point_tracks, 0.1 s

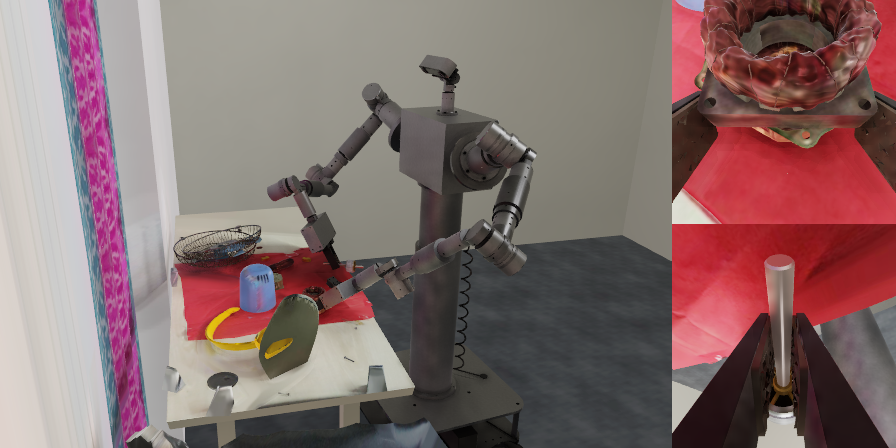R -2 131 1984, 44 88 17, 27 -31 91, 8. L -37 236 1799, -59 43 68, 65 -25 72, 71. Camera 876, 0 -94 -34
0: (318.9, 232.0, 1.963)
1: (334.3, 265.8, 1.971)
2: (336.6, 262.7, 1.996)
10: (348.2, 289.1, 1.718)
11: (333.6, 298.3, 1.832)
12: (313.2, 309.1, 1.766)

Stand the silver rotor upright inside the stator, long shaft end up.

0: (319.3, 232.5, 1.958)
1: (335.2, 266.1, 1.965)
2: (336.5, 264.2, 1.983)
10: (349.2, 289.6, 1.719)
11: (329.9, 301.2, 1.818)
12: (318.7, 307.3, 1.781)
